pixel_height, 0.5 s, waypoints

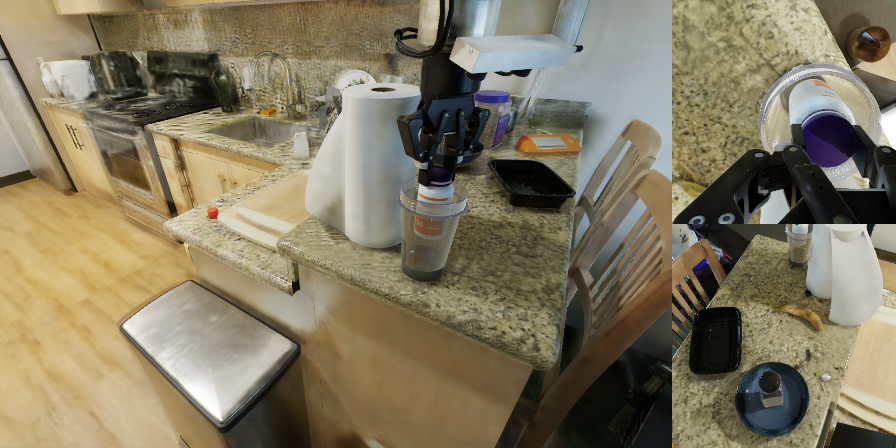R 145 197 443, 0 100 -4, -92 -2 -39, 40. Camera 377, -1 53 85, 100 2 0

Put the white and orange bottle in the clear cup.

R432200137505502500461
